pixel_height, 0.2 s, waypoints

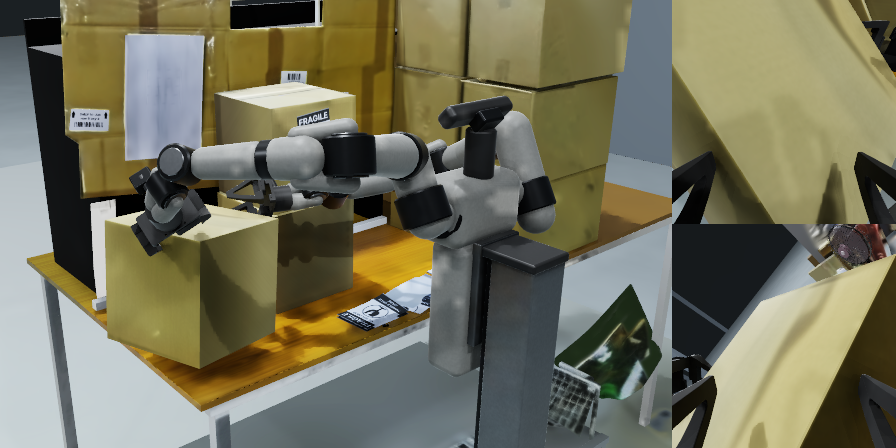R -231 554 1639, -95 2 -32, -20 74 64, 90. L -301 538 1428, 6 63 77, 82 -47 32, 89. Camera 885, 0 34 94, 100 0 0

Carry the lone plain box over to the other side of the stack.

R208199341501509503499 L158227344504495500499
